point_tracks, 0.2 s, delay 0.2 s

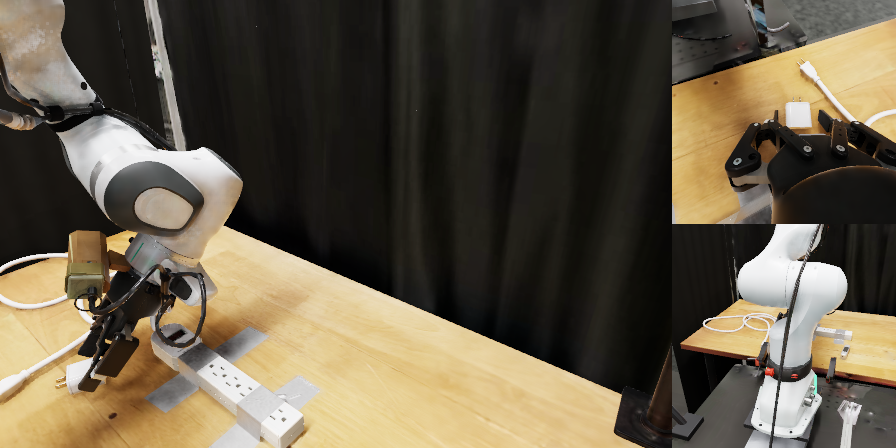R -349 203 592, -57 82 4, -48 -37 80, 72. Camera 456, -1 -90 -43
0: (133.3, 299.0, 0.587)
1: (86.5, 391.7, 0.556)
2: (86.0, 349.3, 0.629)

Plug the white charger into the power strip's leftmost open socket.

0: (130.6, 302.4, 0.586)
1: (86.2, 395.9, 0.557)
2: (85.2, 352.7, 0.630)
